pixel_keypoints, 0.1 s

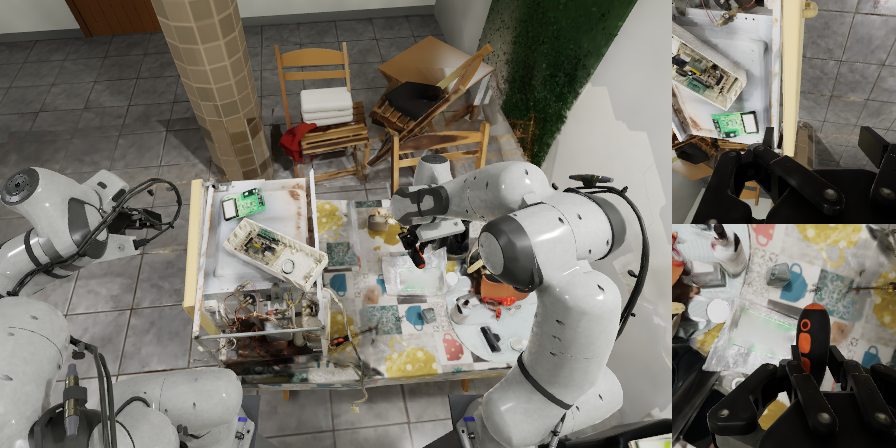R 252 88 1239, 0 75 66, -95 21 -24, 34. L -470 18 956, 10 23 97, -98 21 5, 89. Camera 1319, -1 -56 -83

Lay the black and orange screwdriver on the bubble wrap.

R587511533583550528577550536 L276493500286518500330504500
